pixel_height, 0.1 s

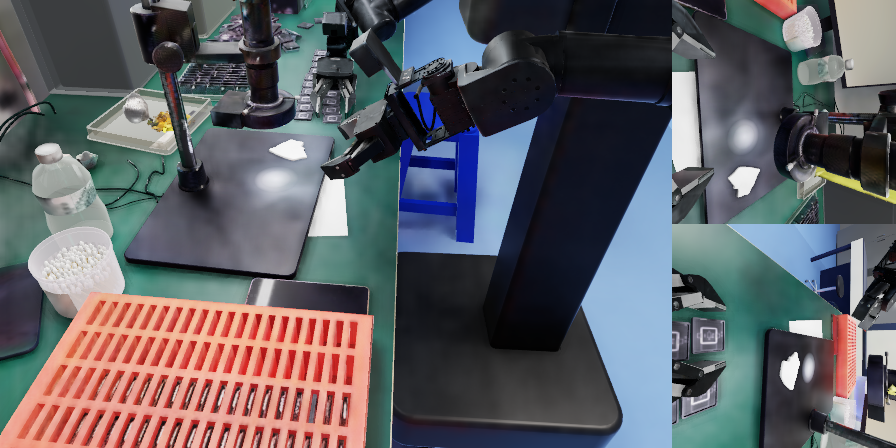R -11 529 979, -7 50 -86, -100 0 8, 56. L -16 431 658, -80 57 18, 22 0 98, 107. Camera 545, 0 66 75, 100 1 0

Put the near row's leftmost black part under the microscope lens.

R332113012501500499499
